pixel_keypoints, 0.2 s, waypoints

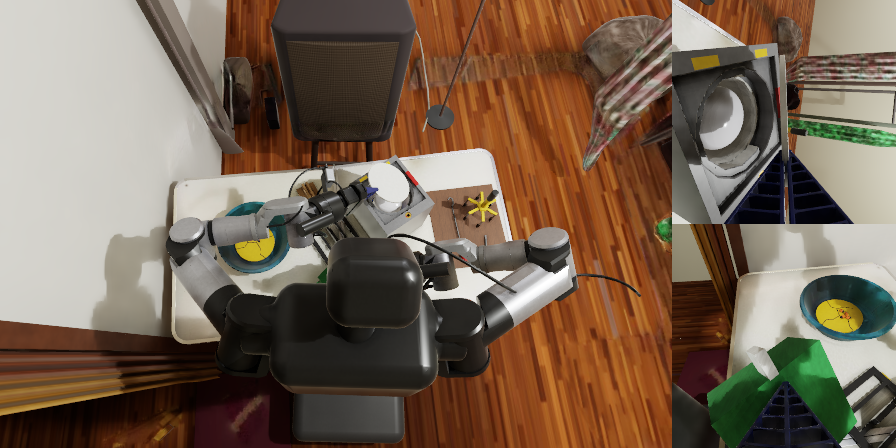R 31 152 1175, -89 16 43, -2 -95 31, 0. L 114 -99 1168, 73 -37 58, 39 -47 -79, 5. Camera 1403, -1 -31 -95

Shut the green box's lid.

R544574503505589501505579501 L513477522545454518542459512
